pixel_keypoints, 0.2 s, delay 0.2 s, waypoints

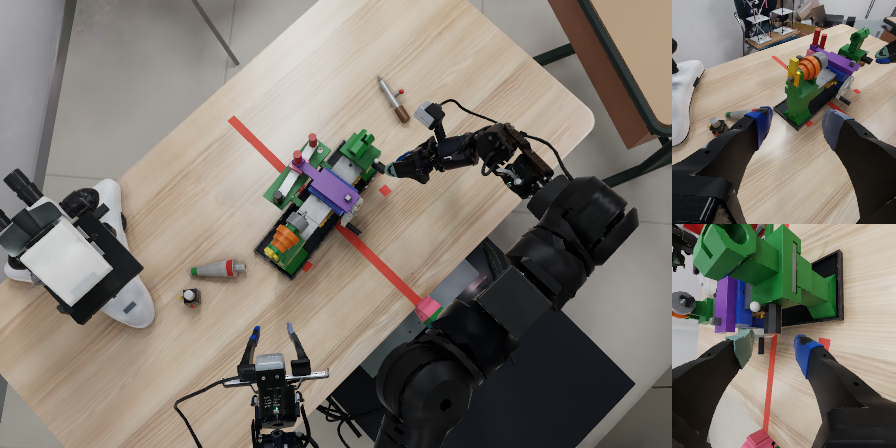R 109 -107 1348, -84 16 52, 44 -38 81, 36. L -102 169 1176, -8 -88 47, 100 -8 2, 44. Camera 1402, 0 -23 -97

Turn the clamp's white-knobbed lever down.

R607395507543422507553409504 L442765500456653500420658500
